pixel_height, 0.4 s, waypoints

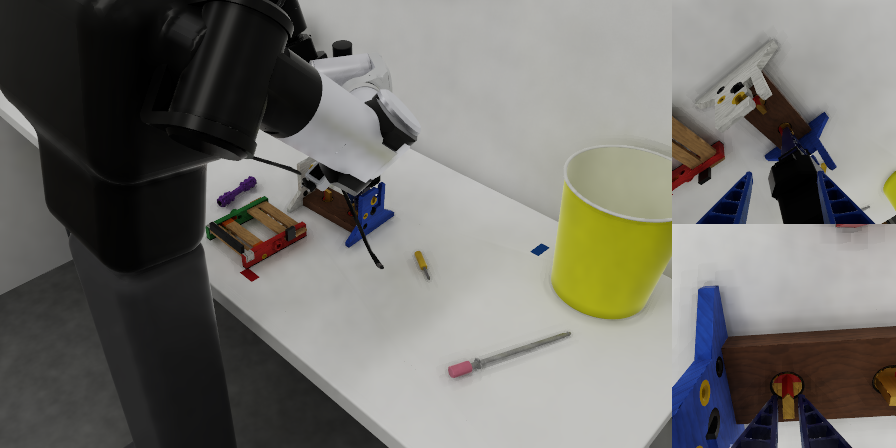R 28 781 1051, 0 100 0, -70 0 71, 15. L -46 628 1138, 32 94 -10, 93 -28 23, 46. Camera 822, -1 62 78, 100 1 0

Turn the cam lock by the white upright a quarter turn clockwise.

R353195063500500500496 L308116188501452528468
